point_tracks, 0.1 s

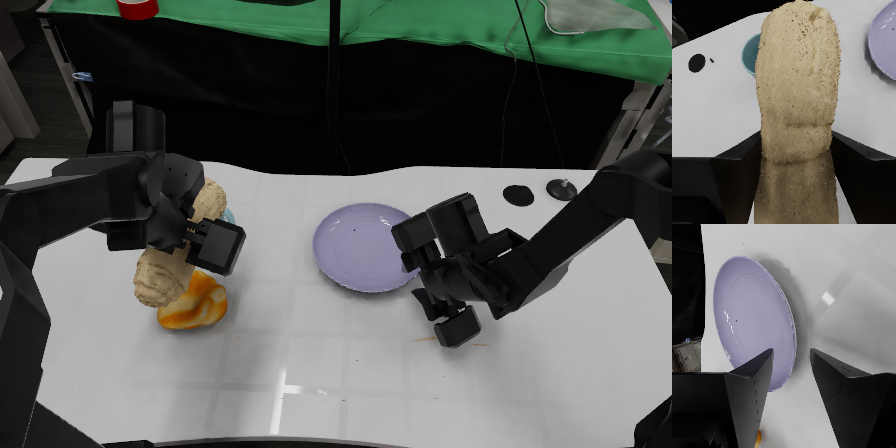R 116 86 765, -33 12 94, 40 91 3, 33. L -209 21 673, -4 21 98, 94 33 -4, 45. Camera 668, 0 -68 -73
0: (455.7, 279.1, 0.653)
1: (405.1, 264.6, 0.764)
2: (418.9, 296.2, 0.766)
10: (152.3, 220.2, 0.556)
11: (203.6, 247.5, 0.672)
12: (158.5, 231.5, 0.675)

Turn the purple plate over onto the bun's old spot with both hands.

0: (447.2, 278.5, 0.673)
1: (398.5, 264.1, 0.784)
2: (412.4, 295.8, 0.786)
10: (152.3, 220.2, 0.556)
11: (201.3, 246.7, 0.672)
12: (160.8, 232.3, 0.675)
